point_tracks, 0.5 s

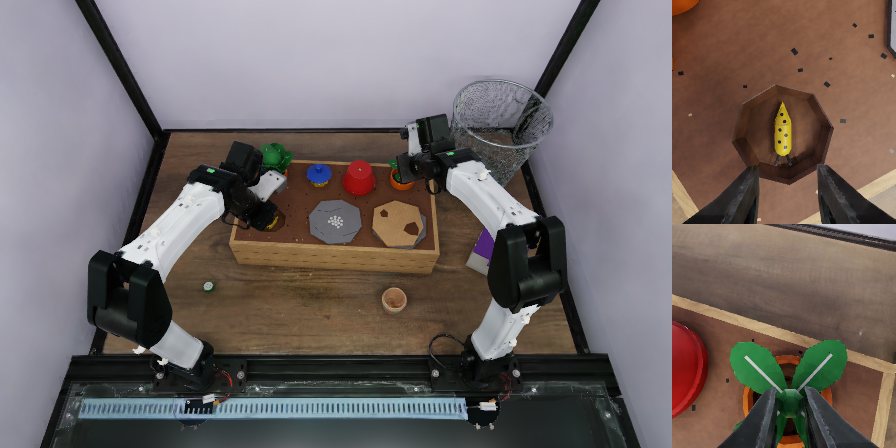R 176 -147 980, -19 -15 97, 96 -24 15, 13. L -167 -17 930, 21 23 95, 83 47 -29, 30. Camera 938, 0 -53 -85
0: (426.8, 164.9, 0.864)
1: (400.7, 166.3, 0.978)
2: (413.3, 163.4, 0.983)
10: (243.0, 202.4, 0.816)
11: (273.4, 221.6, 0.923)
12: (256.8, 211.8, 0.938)

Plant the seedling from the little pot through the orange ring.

0: (426.0, 166.6, 0.871)
1: (397.4, 169.5, 0.984)
2: (416.0, 165.2, 0.991)
10: (243.1, 202.3, 0.816)
11: (273.4, 221.6, 0.923)
12: (256.8, 211.7, 0.938)
